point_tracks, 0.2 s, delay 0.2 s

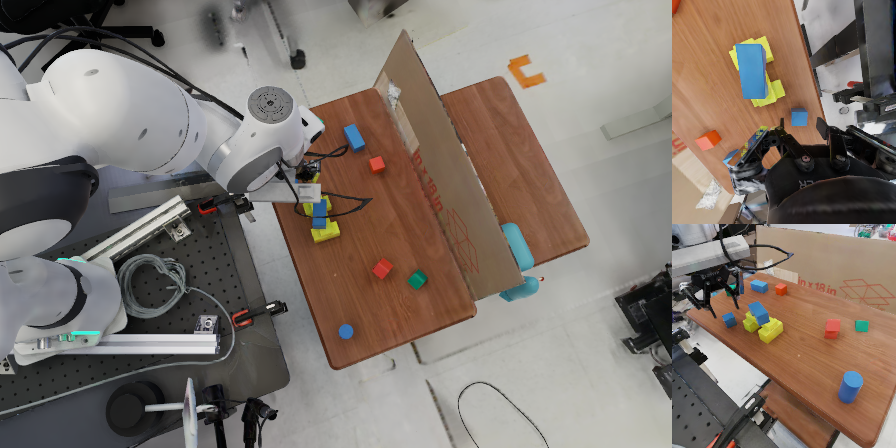R -101 -96 1037, 0 26 97, -100 -1 0, 59. Camera 1029, 0 -25 -97
0: (285.3, 160.6, 0.921)
1: (308.5, 181.6, 1.037)
2: (273.3, 181.3, 1.037)

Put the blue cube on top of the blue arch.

0: (285.3, 162.1, 0.929)
1: (308.3, 182.7, 1.045)
2: (273.3, 182.4, 1.045)
